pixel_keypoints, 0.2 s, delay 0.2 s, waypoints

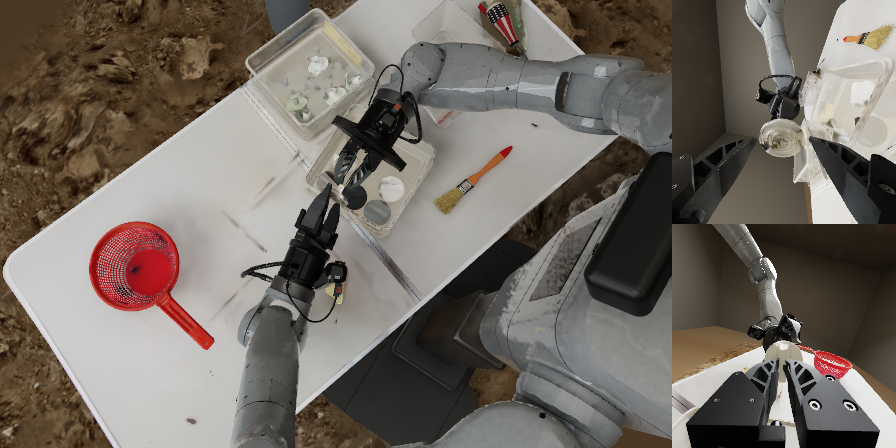R 11 -69 944, -54 82 -20, -82 -56 -8, 9. L -8 -46 940, 39 -91 16, 19 25 95, 68. Camera 1060, 0 -23 -97

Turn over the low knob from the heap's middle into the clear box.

R565318490540414529531407528 L458595481485519507480487519
